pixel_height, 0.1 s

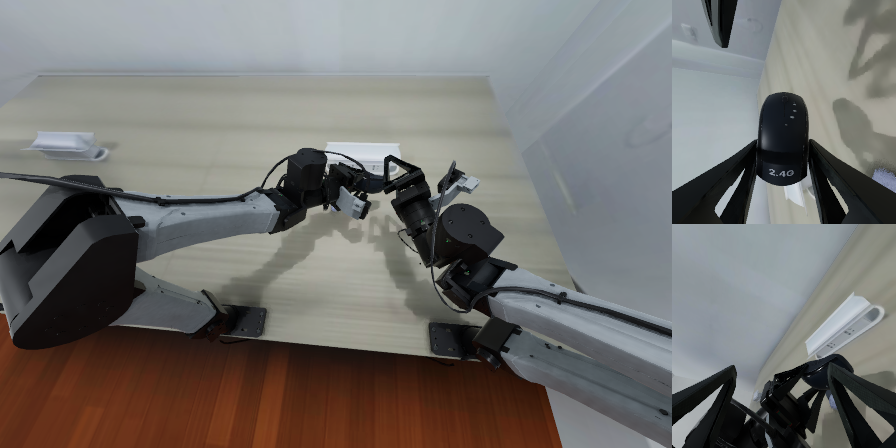R 115 328 254, -25 5 97, 44 89 7, 98. L 48 422 306, 77 41 50, -22 89 -39, 53. Camera 564, -4 92 40, 100 4 0

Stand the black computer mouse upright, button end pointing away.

R388164259516497535500 L356154224535500488494
